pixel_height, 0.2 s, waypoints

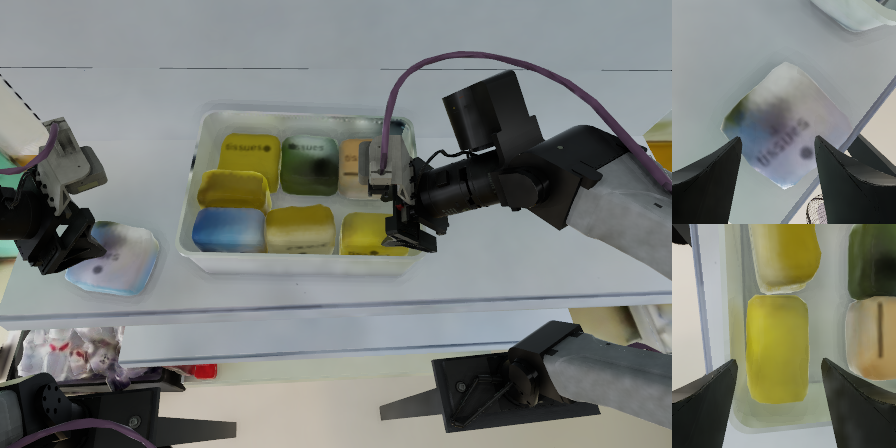R 96 476 260, -71 70 12, 2 -14 99, 64. L -317 504 241, 46 78 42, 61 7 -79, 56. Camera 618, 5 88 47, 100 -5 0

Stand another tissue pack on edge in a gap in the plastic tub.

R431222160496499498500 L082220152505463512511
